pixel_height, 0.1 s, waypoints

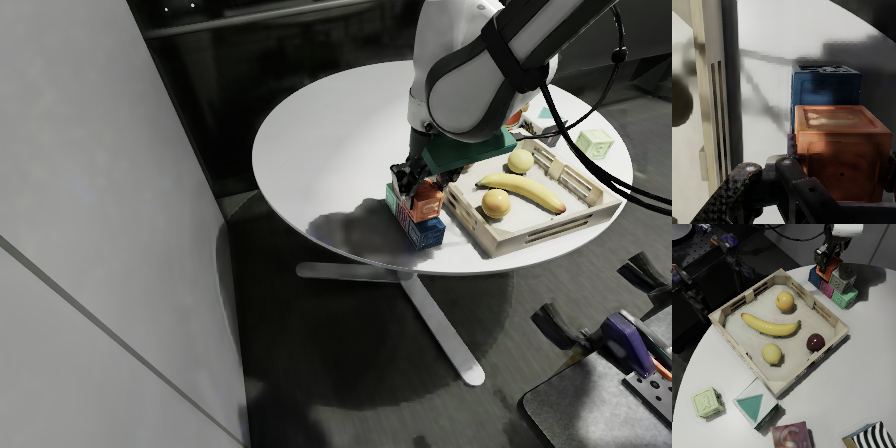R 135 457 492, -1 100 -1, -95 -1 -32, 54. Camera 547, -5 72 69, 100 7 0

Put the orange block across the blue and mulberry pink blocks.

R424199091501501499460
